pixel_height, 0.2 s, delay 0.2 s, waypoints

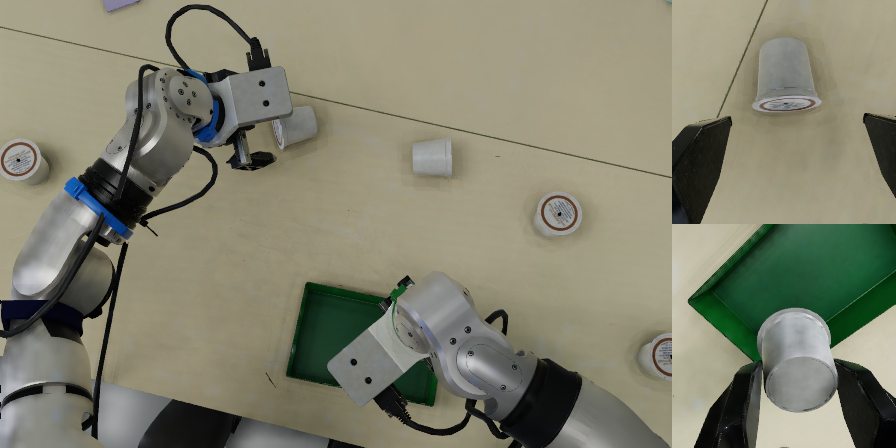R 75 743 73, -2 100 1, -63 -2 77, 40. L -83 775 306, 47 86 22, 21 14 -97, 72. Camera 846, 0 97 24, 100 0 0

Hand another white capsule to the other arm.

R414330102498503499489 L261123072503499501501
